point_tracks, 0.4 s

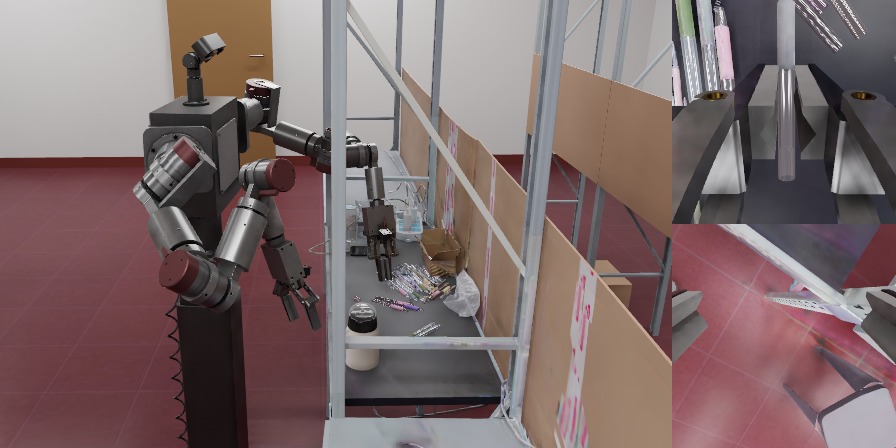R -66 223 1485, 30 91 28, 55 8 -83, 82. L 140 147 1933, 11 99 1, -94 11 -31, 9. Camera 855, 0 -94 -34
0: (288.7, 276.9, 1.451)
1: (294.4, 320.8, 1.528)
2: (318.2, 330.5, 1.443)
10: (380.4, 233.8, 1.932)
11: (380.3, 276.2, 1.929)
12: (389.6, 274.9, 1.938)

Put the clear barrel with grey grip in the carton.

0: (288.6, 276.9, 1.451)
1: (294.3, 320.9, 1.528)
2: (318.2, 330.5, 1.443)
10: (384.9, 230.1, 1.937)
11: (386.7, 272.1, 1.936)
12: (393.1, 271.1, 1.941)
